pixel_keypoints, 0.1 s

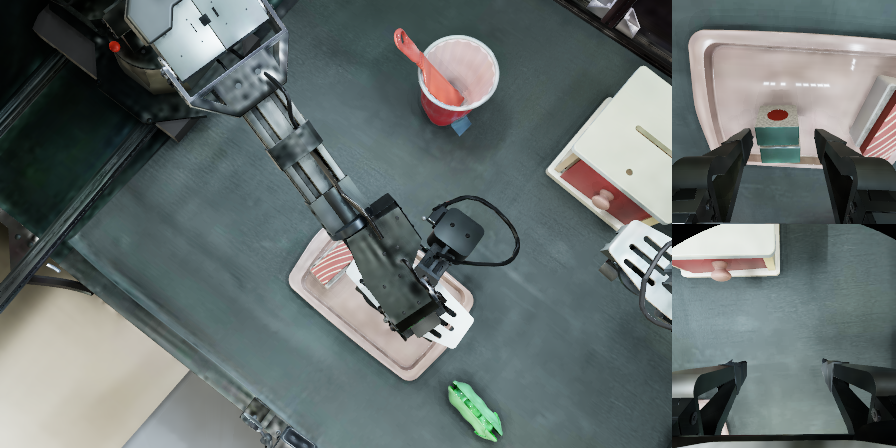R 342 73 724, 9 9 99, 73 67 -12, 64. L 86 93 822, 10 5 99, -81 -57 11, 55. Camera 865, 1 -20 -98

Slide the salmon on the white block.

R845598500768557501830636500 L565602443538570453590628450
